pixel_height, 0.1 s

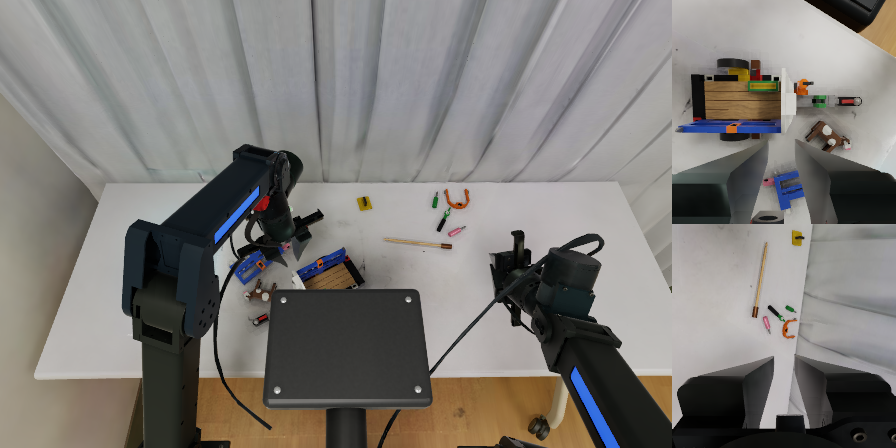R 289 640 312, -10 64 76, -11 -77 63, 19. L -89 695 340, 13 97 -21, -87 0 -50, 22. Camera 852, 0 85 52, 100 0 0

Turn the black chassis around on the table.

R494261212500500500501 L291265143500500500499
